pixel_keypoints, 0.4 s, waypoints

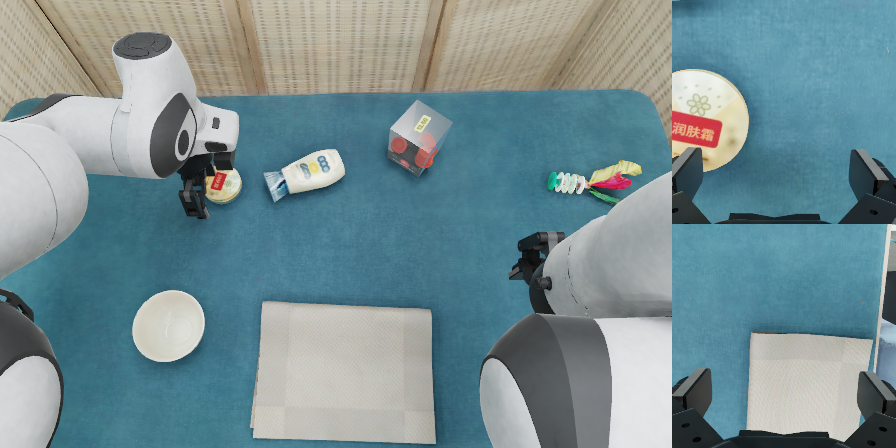R 211 103 534, 0 34 94, 1 94 -34, 85. L -235 -55 864, 0 50 87, 1 87 -50, 85. Camera 863, 1 -38 -93

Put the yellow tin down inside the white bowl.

L364369525377464530383393522
